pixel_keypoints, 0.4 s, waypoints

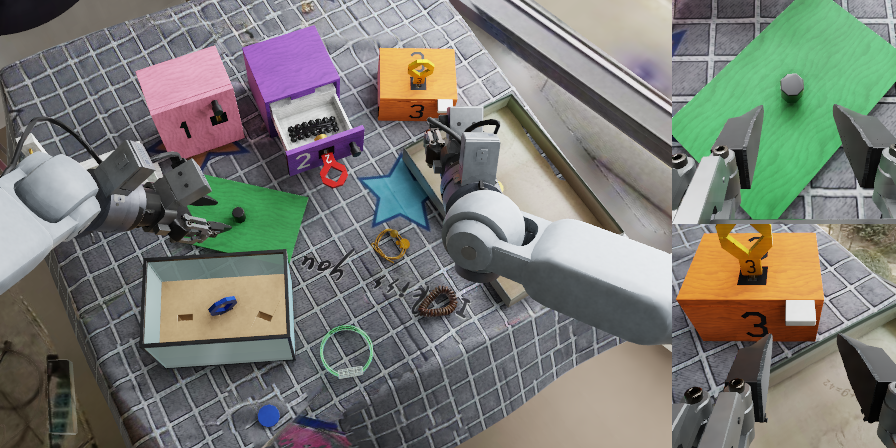R 175 -157 1055, 0 -56 83, 100 1 0, 43. L -175 -13 1022, 51 7 86, 49 79 -36, 48. Camera 987, 0 -40 -92

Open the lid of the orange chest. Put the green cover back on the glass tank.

R624405500593349500631349500 L326475499396514498375457500
